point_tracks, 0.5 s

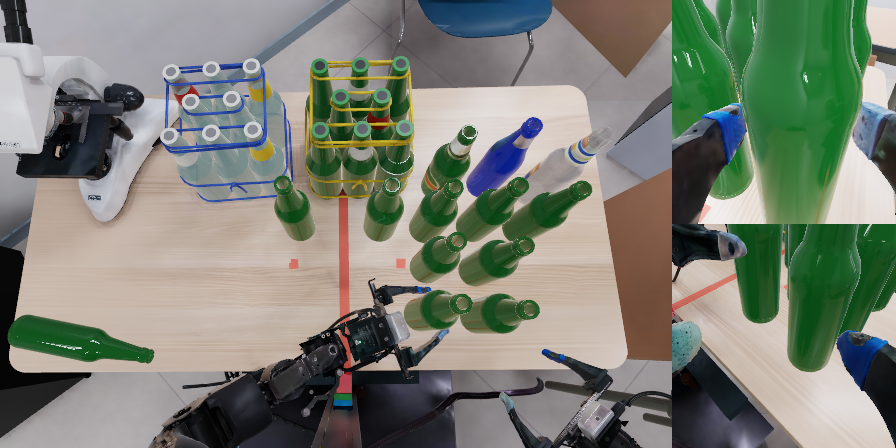R 298 239 676, -67 -60 44, 72 -68 16, 92. L 164 142 711, 94 -33 12, 35 91 -23, 64. Camera 873, -2 -25 -97
0: (598.4, 439.7, 0.624)
1: (503.2, 403.5, 0.667)
2: (549.7, 350.6, 0.685)
10: (368.1, 337.0, 0.697)
11: (446.1, 335.2, 0.702)
12: (425.6, 286.7, 0.721)

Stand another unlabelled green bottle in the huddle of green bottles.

0: (598.6, 439.6, 0.624)
1: (503.2, 403.5, 0.667)
2: (549.9, 350.4, 0.685)
10: (373.5, 336.7, 0.714)
11: (445.3, 322.4, 0.718)
12: (434.6, 298.0, 0.729)
